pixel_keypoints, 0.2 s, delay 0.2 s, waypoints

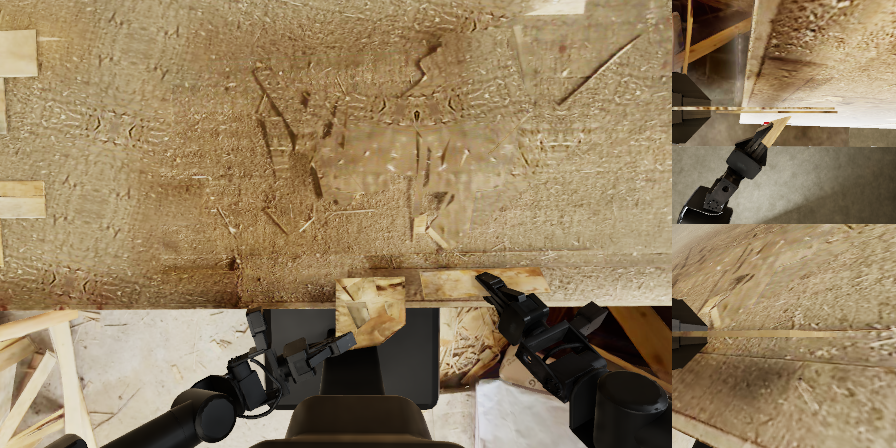R 282 109 813, -43 -58 69, 2 76 65, 3. L 21 225 837, 93 -36 9, 11 4 -99, 3. Camera 865, -2 10 -99

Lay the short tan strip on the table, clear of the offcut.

R715622531671546520669554517 L450661498508628497508625490
